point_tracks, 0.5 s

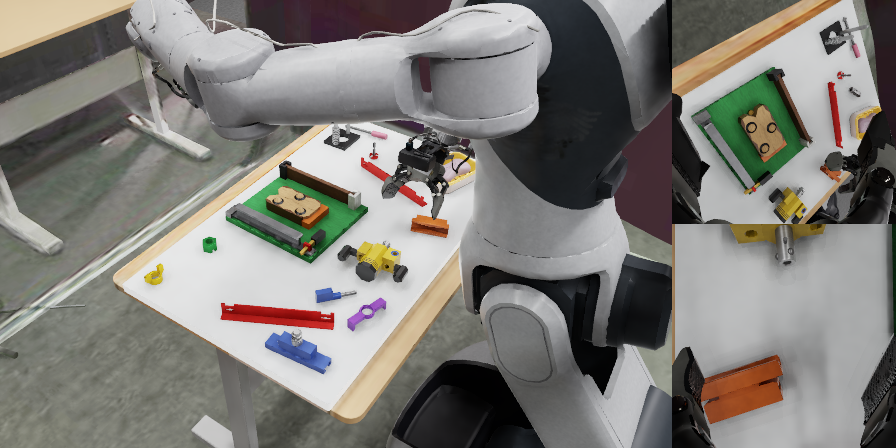R 151 -31 1324, -42 91 0, -82 -37 44, 114. L -237 -285 1236, 14 12 98, 77 -63 -3, 108. Camera 883, 0 -77 -64
0: (431.1, 157.6, 1.323)
1: (435.6, 221.1, 1.294)
2: (380.6, 198.1, 1.353)
10: (193.7, 55.9, 1.118)
11: (240.6, 58.4, 1.234)
12: (190.8, 100.1, 1.238)

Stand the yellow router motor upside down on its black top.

0: (420.2, 170.9, 1.315)
1: (426.5, 233.0, 1.269)
2: (368.3, 211.3, 1.323)
10: (193.7, 55.9, 1.118)
11: (240.8, 58.2, 1.234)
12: (190.5, 100.2, 1.238)
